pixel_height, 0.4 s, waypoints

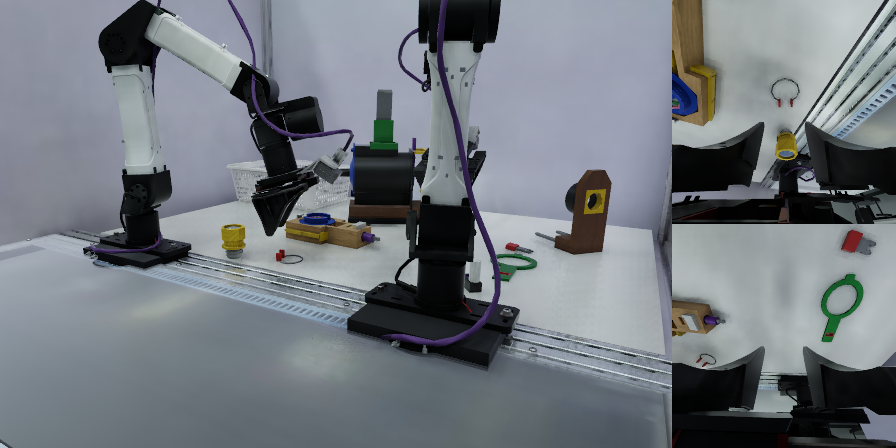R 208 167 890, 15 96 24, 88 -2 -47, 61. L -110 214 888, 26 97 -4, -17 0 -99, 65. Camera 284, 0 23 97, 100 0 0

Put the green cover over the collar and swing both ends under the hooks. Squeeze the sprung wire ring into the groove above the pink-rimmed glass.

R508224086499504502501 L280226066500499500499
